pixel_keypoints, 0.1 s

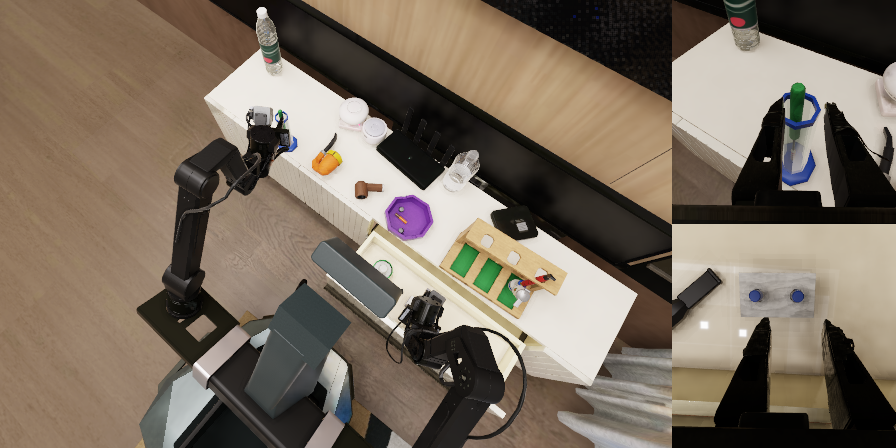R 248 262 982, 30 -10 95, 80 56 -20, 28. L -166 -297 953, 15 -82 55, 99 14 -6, 26. Camera 1140, 0 -33 -94

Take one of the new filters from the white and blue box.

R582658502577624502593643501 L431388500451345500433342500
